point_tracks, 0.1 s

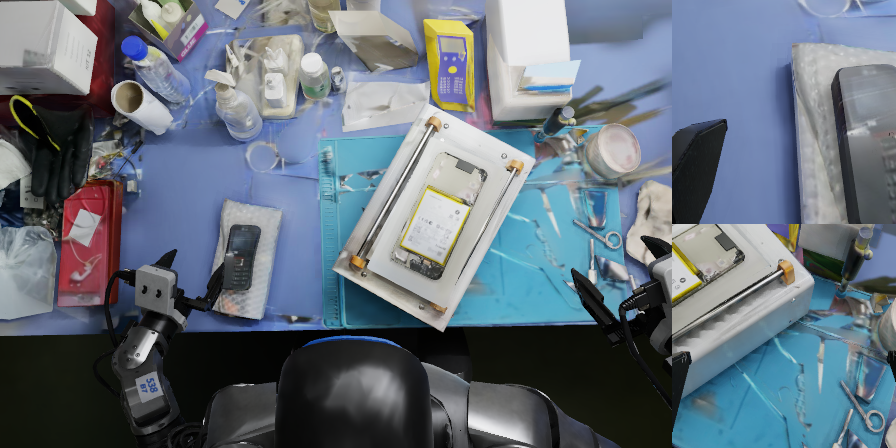R 304 40 569, -29 -63 72, 91 -42 0, 82. L -210 58 783, 30 -73 61, 95 24 -17, 75. Camera 847, -8 -11 -99
0: (701.8, 348.2, 0.482)
1: (571.9, 280.0, 0.569)
2: (656.4, 240.9, 0.569)
10: (155.7, 331.2, 0.709)
11: (225.4, 270.9, 0.775)
12: (167.7, 254.6, 0.791)

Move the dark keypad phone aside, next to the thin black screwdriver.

10: (164.7, 331.6, 0.703)
11: (232.6, 271.3, 0.774)
12: (173.8, 256.2, 0.788)
